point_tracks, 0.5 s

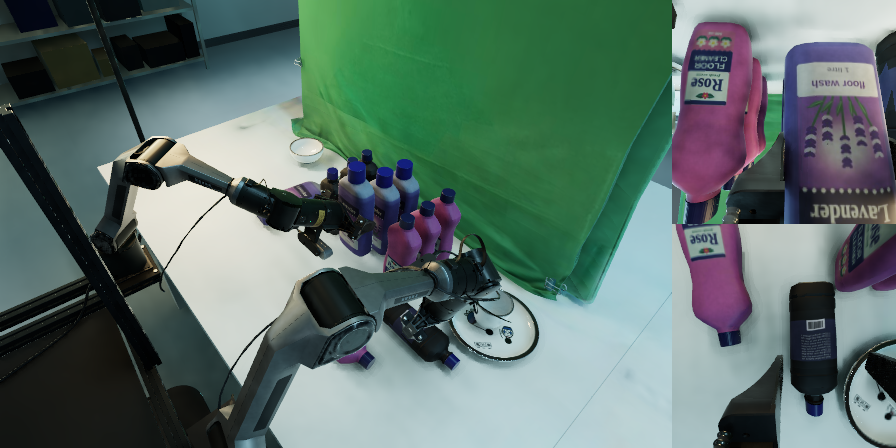R 177 186 803, -17 51 84, 78 -45 43, 91. L 46 -19 931, 68 3 73, -61 -53 59, 87. Camera 771, 0 -73 -68
0: (449.6, 296.1, 0.702)
1: (405.2, 333.5, 0.779)
2: (443.3, 302.6, 0.827)
10: (319.3, 213.3, 0.843)
11: (341.8, 204.2, 0.963)
12: (371.4, 228.1, 0.900)

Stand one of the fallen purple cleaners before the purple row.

0: (449.5, 296.2, 0.702)
1: (405.3, 333.5, 0.779)
2: (443.1, 302.8, 0.827)
10: (319.7, 214.5, 0.846)
11: (346.9, 209.7, 0.954)
12: (365.2, 224.5, 0.916)
